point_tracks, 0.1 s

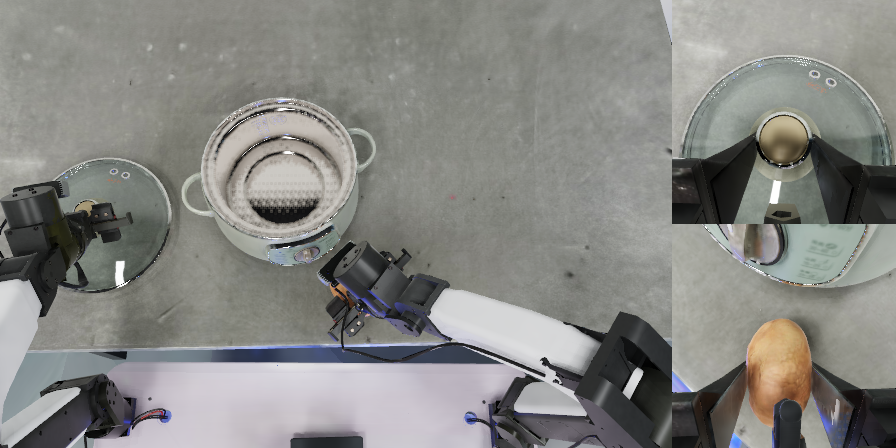R 29 106 899, -29 4 96, 69 -68 24, 53. L -392 -12 897, -12 -31 94, 98 -19 6, 45. Camera 913, 0 -34 -94
0: (382.4, 297.2, 0.784)
1: (338.3, 307.4, 0.890)
2: (370.0, 274.9, 0.907)
10: (63.8, 242.3, 0.784)
11: (109.6, 212.5, 0.899)
12: (68.4, 220.2, 0.895)

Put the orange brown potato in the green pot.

0: (382.2, 297.2, 0.784)
1: (347.2, 298.2, 0.895)
2: (361.3, 283.7, 0.902)
10: (66.5, 243.6, 0.792)
11: (97.8, 216.3, 0.906)
12: (85.2, 218.6, 0.905)
